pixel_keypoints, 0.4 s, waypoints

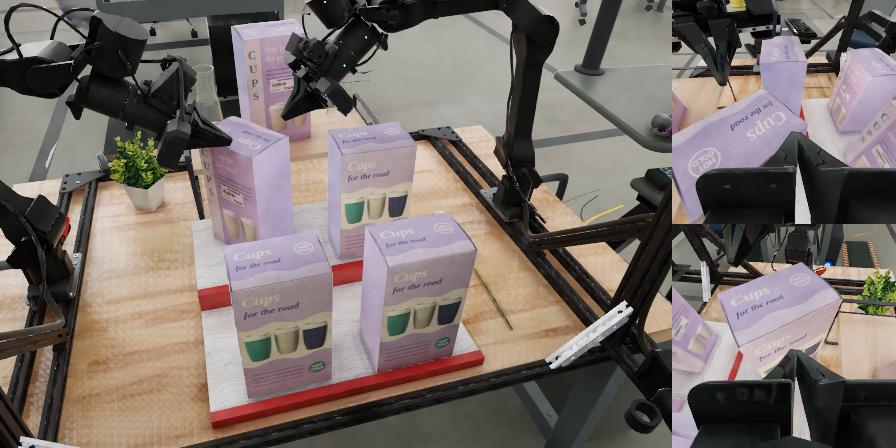R -82 -188 871, -70 71 10, -43 -52 73, 0. L -170 -126 771, 85 30 44, 20 60 -78, 0. Camera 671, 1 -79 -62

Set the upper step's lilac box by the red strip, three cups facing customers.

R497259495450340499445333499 L303329514381382508381373508
